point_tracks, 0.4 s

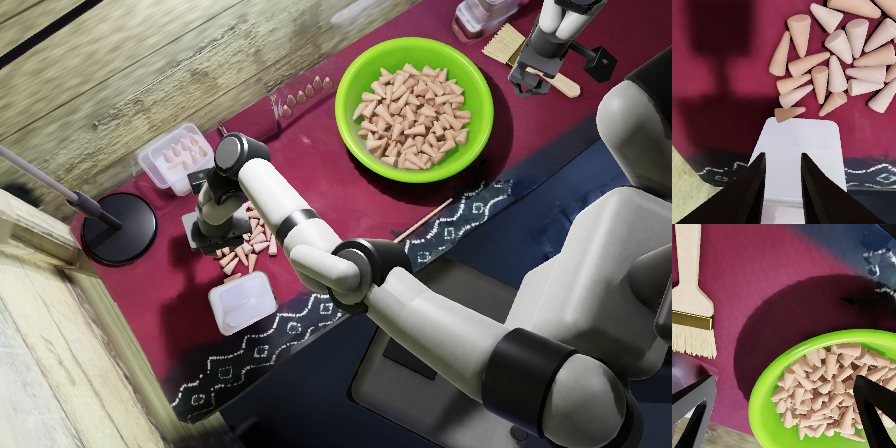R 341 -266 1081, 0 26 96, -45 86 -23, 89. L -200 43 1090, -6 50 86, 93 -29 24, 23. Camera 1168, 1 -26 -96
0: (555.3, 32.1, 0.965)
1: (543.9, 45.9, 1.093)
2: (520.1, 96.4, 1.068)
10: (214.9, 213.3, 0.986)
11: (234.0, 244.9, 1.095)
12: (210.4, 252.3, 1.085)

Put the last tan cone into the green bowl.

0: (555.3, 32.2, 0.965)
1: (543.9, 45.9, 1.093)
2: (520.1, 96.4, 1.068)
10: (218.7, 226.3, 1.011)
11: (240.0, 257.0, 1.118)
12: (217.4, 266.0, 1.108)
